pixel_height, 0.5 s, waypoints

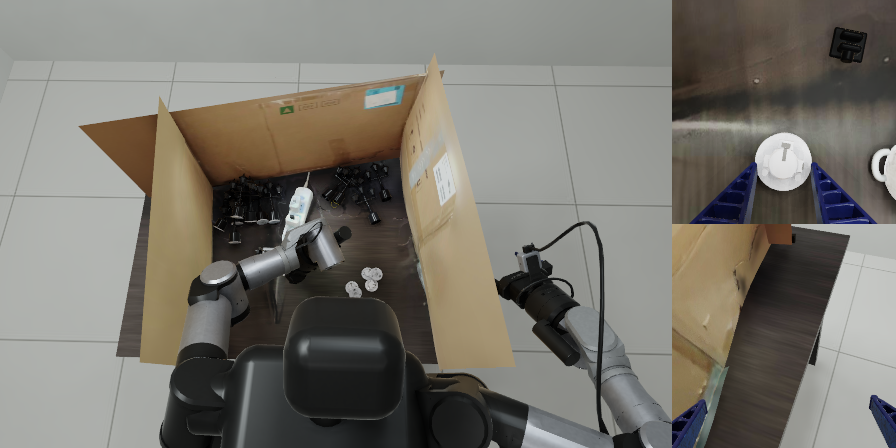R 396 1074 281, -30 59 75, 94 4 35, 103. L -165 1277 317, -47 88 1, 2 0 100, 37. Camera 1305, -1 94 34, 100 1 0

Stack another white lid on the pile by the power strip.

L299269049500537500501
